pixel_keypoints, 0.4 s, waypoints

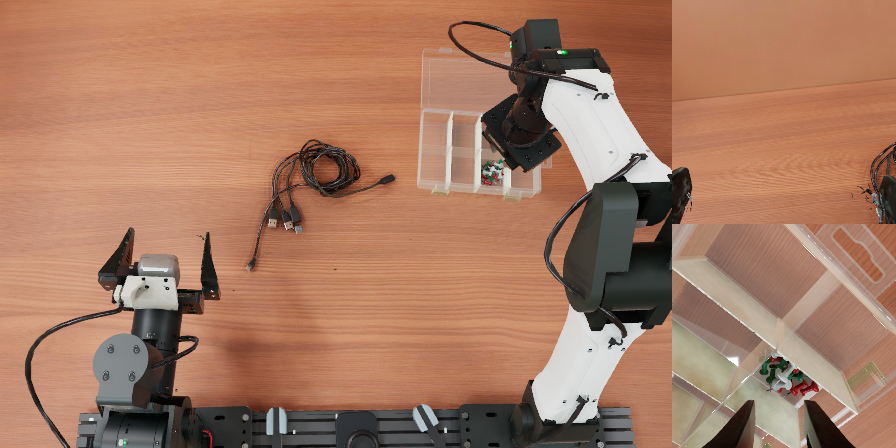R 262 -109 883, 1 26 97, 58 79 -22, 25. L -216 21 737, 2 -93 38, 99 6 11, 93. Camera 881, -1 -30 -96

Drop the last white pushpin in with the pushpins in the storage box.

R695338486662382486679410485 L322661500
